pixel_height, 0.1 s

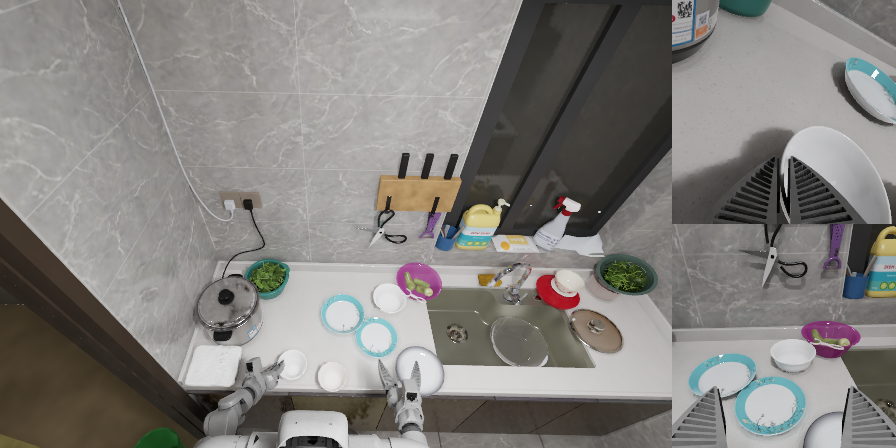R 236 1157 447, 3 39 92, 100 1 -4, 119. L -208 1376 529, 32 65 69, 90 -43 -2, 9. Camera 1420, 1 71 70, 100 -2 0

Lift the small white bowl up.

R398363263500500500500 L281364046500500500491
